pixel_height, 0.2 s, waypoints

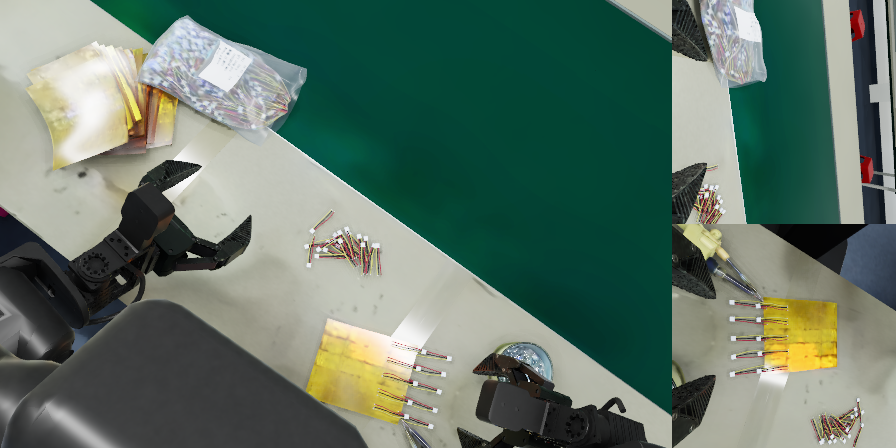R 180 1103 -18, -48 87 15, 30 0 95, 77. L -140 1026 268, 58 54 61, 71 3 -70, 95. Camera 1164, 0 98 21, 100 0 0

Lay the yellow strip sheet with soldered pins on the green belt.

R448394042501500501458
